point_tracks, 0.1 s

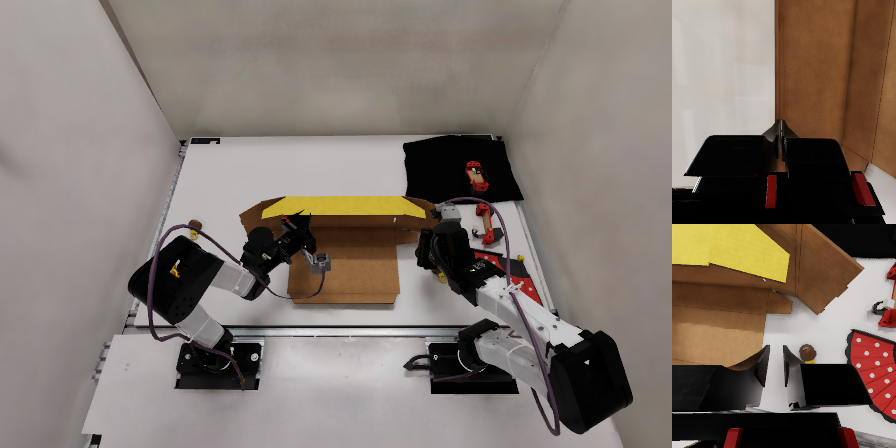R 228 70 960, -15 -32 94, 99 -2 15, 18. L -69 -30 958, 70 -57 43, 2 62 78, 2. Camera 946, -2 -54 -84
0: (442.1, 270.3, 0.848)
1: (415.8, 250.6, 0.957)
2: (429.5, 250.2, 0.963)
10: (274.3, 239.2, 0.907)
11: (310.1, 215.3, 0.967)
12: (309.4, 209.8, 0.949)

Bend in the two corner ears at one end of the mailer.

0: (445.0, 266.7, 0.845)
1: (419.9, 242.5, 0.949)
2: (427.1, 241.2, 0.952)
10: (274.3, 239.2, 0.907)
11: (310.1, 215.0, 0.966)
12: (309.5, 210.1, 0.950)
